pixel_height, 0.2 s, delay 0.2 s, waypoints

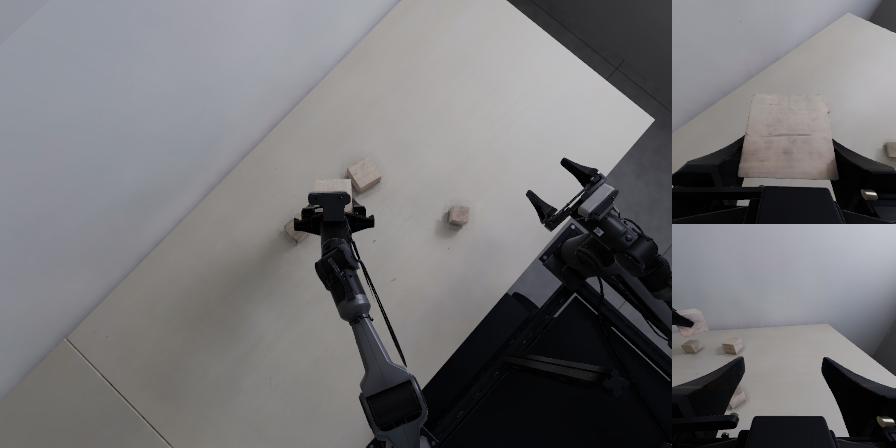R 453 1110 294, -65 19 73, 75 3 66, 100. L -4 1146 246, -4 74 67, 100 1 4, 80. Camera 1321, 0 98 18, 100 0 0

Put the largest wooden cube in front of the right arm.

R550180211 L404174135504517500459
